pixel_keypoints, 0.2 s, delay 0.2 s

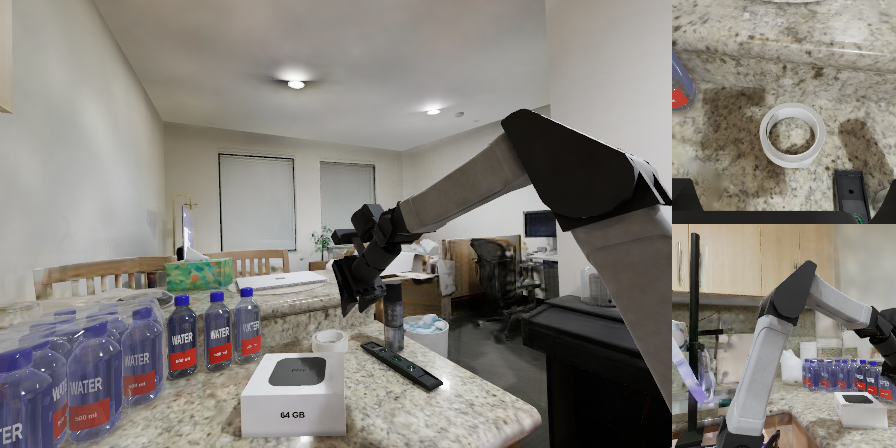R 40 197 589, -40 67 63, 84 -1 54, 44. Camera 323, -3 -100 2

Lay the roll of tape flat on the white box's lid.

R538605595505644592528636585
